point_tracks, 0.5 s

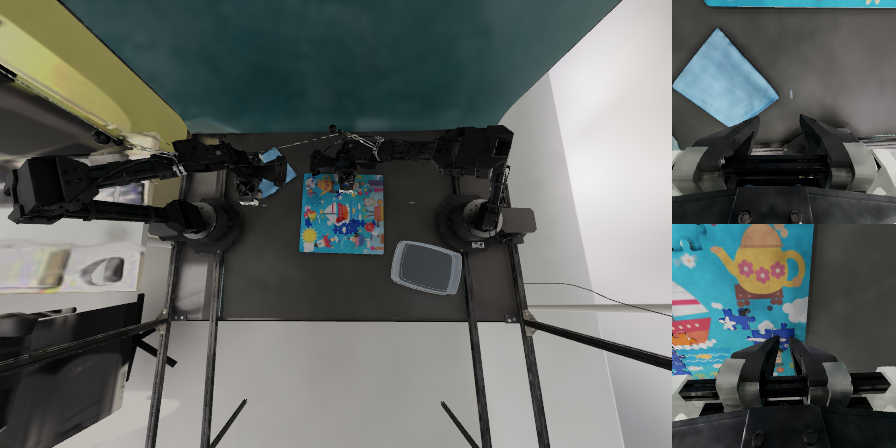R 39 -165 836, 2 20 98, 3 -98 20, 8. L -247 -116 725, 2 20 98, -3 98 -20, 49. Camera 807, -2 -20 -98
0: (347.5, 164.9, 0.718)
1: (346.4, 183.2, 0.833)
2: (346.5, 176.2, 0.838)
10: (244.5, 172.4, 0.608)
11: (258.9, 198.4, 0.718)
12: (260.9, 178.2, 0.732)

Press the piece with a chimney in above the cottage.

0: (347.2, 165.7, 0.723)
1: (346.3, 183.1, 0.839)
2: (346.5, 177.4, 0.843)
10: (244.4, 172.3, 0.608)
11: (258.8, 198.5, 0.718)
12: (260.9, 178.0, 0.732)
